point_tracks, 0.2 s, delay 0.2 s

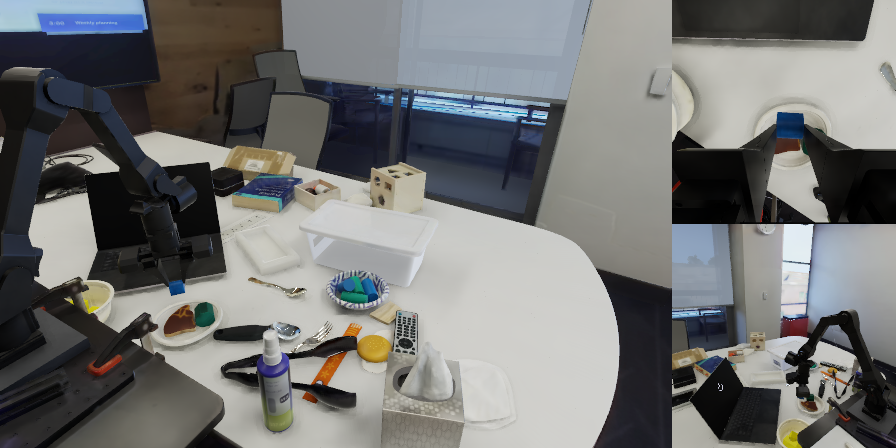R -362 127 915, 4 87 49, 95 -18 26, 28. Camera 616, 0 -89 -45
0: (161.7, 234.6, 0.856)
1: (163.6, 282.7, 0.909)
2: (185.9, 278.1, 0.921)

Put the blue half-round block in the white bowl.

0: (142.3, 231.8, 0.856)
1: (143.2, 278.5, 0.912)
2: (162.7, 278.6, 0.913)
